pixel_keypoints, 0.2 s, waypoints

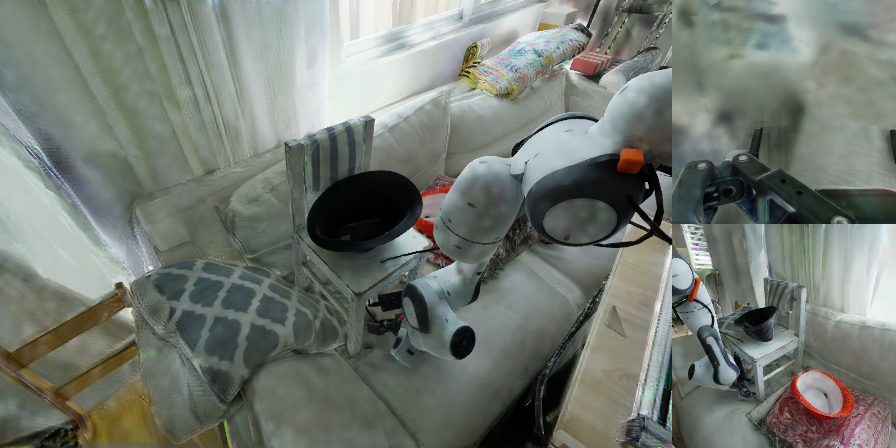R 142 290 977, -34 14 93, 93 -8 35, 89. Camera 884, -7 -72 -69

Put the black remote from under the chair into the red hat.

R568653501530649501562639501
